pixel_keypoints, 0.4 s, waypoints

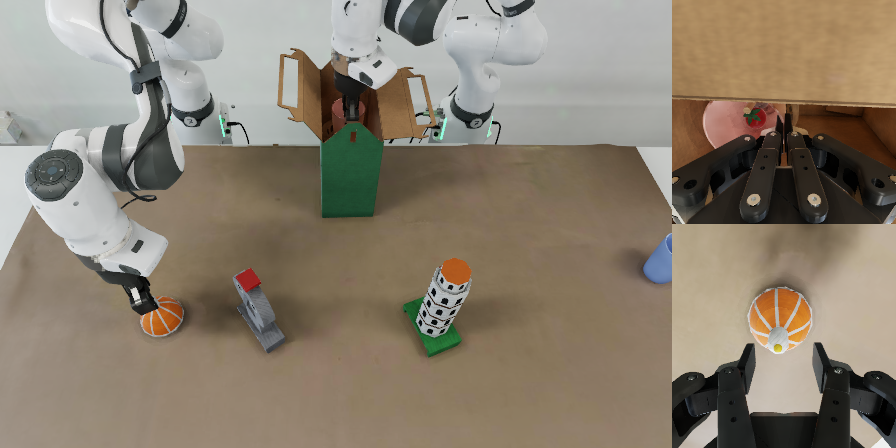R -350 133 833, -1 57 82, 48 72 -50, 51. L 30 -235 1036, -2 50 86, 4 86 -50, 4. Camera 878, 2 -58 -81

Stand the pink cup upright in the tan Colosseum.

R288559500308586498318628502 L511313534508373534509365530
